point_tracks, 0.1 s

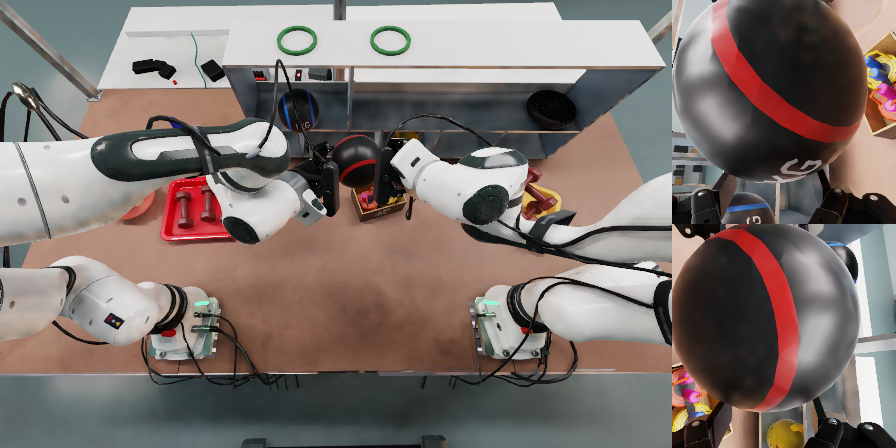R 126 -169 701, -32 -41 85, 1 -90 -43, 68. L -13 -176 711, 45 -52 73, 3 82 57, 68. Camera 935, -1 -35 -94
0: (407.1, 172.3, 0.598)
1: (381.2, 177.6, 0.719)
2: (384.2, 144.9, 0.682)
10: (308.3, 176.9, 0.623)
11: (331.9, 175.0, 0.736)
12: (330.5, 144.2, 0.686)

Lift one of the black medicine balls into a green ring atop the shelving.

0: (405.1, 147.1, 0.555)
1: (375.3, 156.8, 0.674)
2: (378.0, 120.8, 0.636)
10: (319.3, 154.1, 0.572)
11: (346.0, 155.0, 0.680)
12: (345.1, 120.1, 0.629)
